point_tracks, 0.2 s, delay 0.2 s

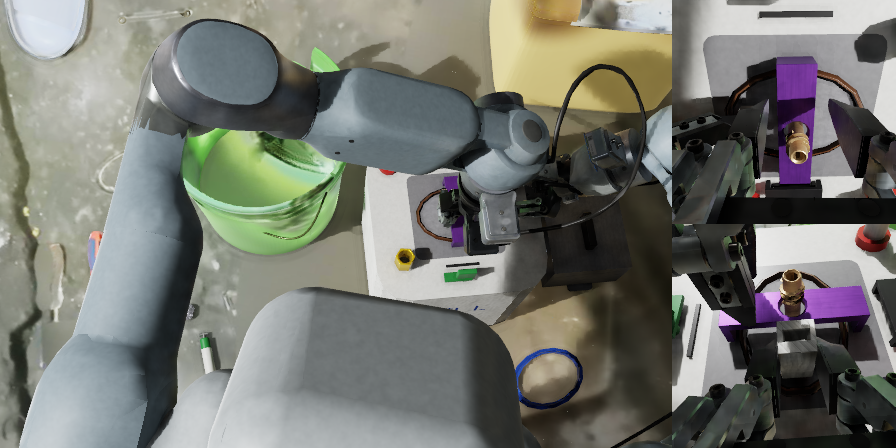R 216 -26 1254, -76 27 59, -8 -94 32, 22. L 184 -2 1227, -2 28 96, -100 8 -4, 40. Camera 1450, 0 -32 -95
0: (554.9, 182.5, 1.183)
1: (483.2, 219.6, 1.247)
2: (479.3, 193.2, 1.260)
10: (476.3, 197.1, 1.112)
11: (441.6, 224.4, 1.225)
12: (482.1, 221.0, 1.228)

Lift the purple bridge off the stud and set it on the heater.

0: (554.9, 182.7, 1.183)
1: (482.1, 212.8, 1.250)
2: (480.3, 200.2, 1.257)
10: (475.1, 201.8, 1.123)
11: (441.2, 229.8, 1.237)
12: (481.8, 225.9, 1.239)
